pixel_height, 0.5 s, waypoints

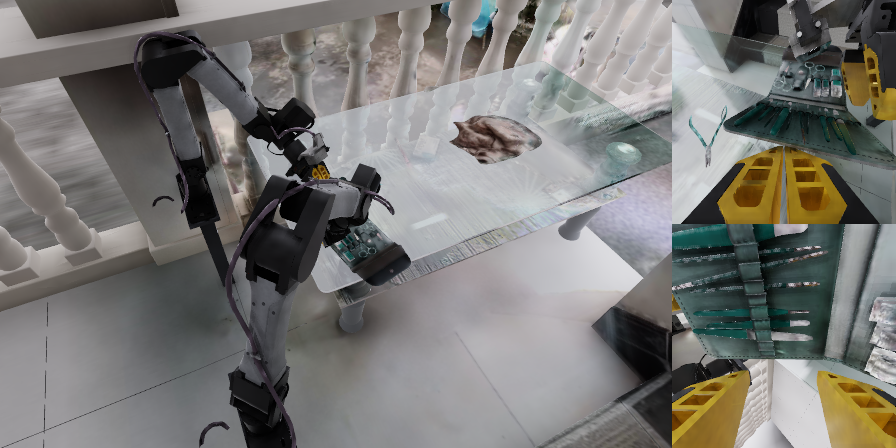R -45 741 636, -45 75 49, 40 66 -64, 56. L -31 728 754, 65 51 -55, -65 1 -76, 0. Camera 791, 0 76 65, 100 0 0

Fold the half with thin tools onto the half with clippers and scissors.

R331207130513502493501 L329184089497501498500
